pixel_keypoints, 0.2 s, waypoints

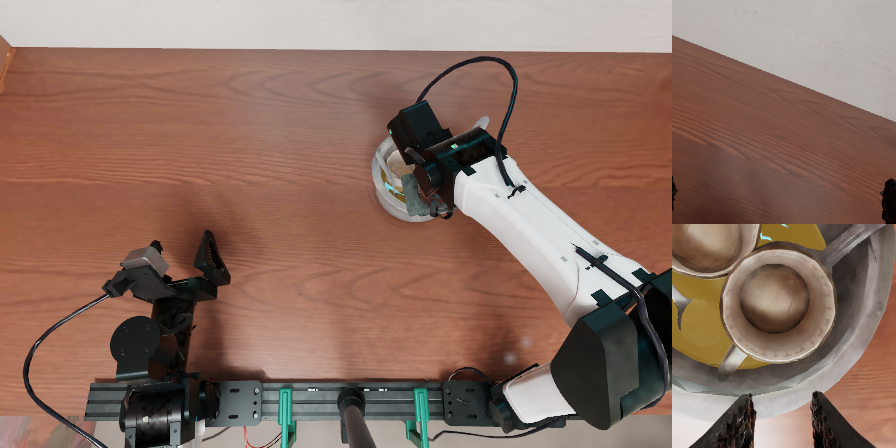R 173 -48 706, 21 6 98, 96 -20 -19, 29. L -240 30 636, -4 -89 46, 94 -19 -29, 95. Camera 785, 1 -32 -95

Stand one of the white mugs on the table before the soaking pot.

R585411506572445502596438507
